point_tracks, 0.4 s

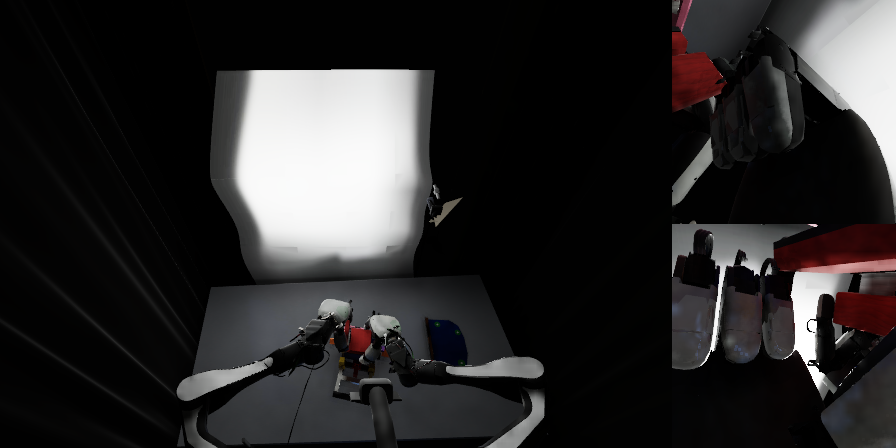R 103 400 1087, -69 43 59, -15 71 -69, 88, tips 24 135 75, 30 18 84, 25 75 10, 40 75 -2, 55 74 -17. L 33 359 1060, 73 56 39, 16 -69 70, 81, tips 29 -129 72, 32 -21 77, 16 -73 11, 31 -72 -3, 44 -72 -18. Camera 1193, -2 -71 -71
0: (394.8, 334.5, 1.016)
1: (367.9, 327.6, 1.124)
2: (365.2, 358.5, 1.049)
3: (0.024, 0.135, 0.075)
4: (0.030, 0.018, 0.084)
5: (0.025, 0.075, 0.010)
6: (0.040, 0.075, -0.002)
7: (0.055, 0.074, -0.017)
10: (318.9, 316.5, 1.013)
11: (348.1, 319.1, 1.096)
12: (343.9, 347.7, 1.025)
13: (0.029, -0.129, 0.072)
14: (0.032, -0.021, 0.077)
15: (0.016, -0.073, 0.011)
16: (0.031, -0.072, -0.003)
17: (0.044, -0.072, -0.018)

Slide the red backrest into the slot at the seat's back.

0: (396.8, 333.2, 1.006)
1: (369.8, 325.4, 1.117)
2: (366.6, 358.3, 1.037)
3: (0.024, 0.136, 0.075)
10: (316.8, 316.7, 1.013)
11: (346.3, 318.3, 1.099)
12: (341.7, 349.1, 1.022)
16: (0.030, -0.072, -0.004)
